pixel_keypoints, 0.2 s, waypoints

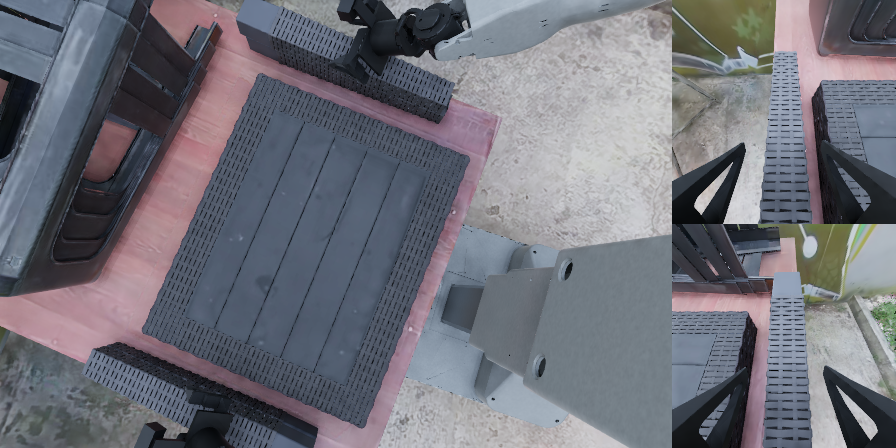R 15 -334 867, -70 -19 68, 36 -92 12, 90. L -262 325 793, -64 -18 75, 38 -92 11, 90. Camera 967, -1 -11 -99

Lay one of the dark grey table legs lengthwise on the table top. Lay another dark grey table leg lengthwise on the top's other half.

R558222498495269499519187499 L375844497358740498330833497
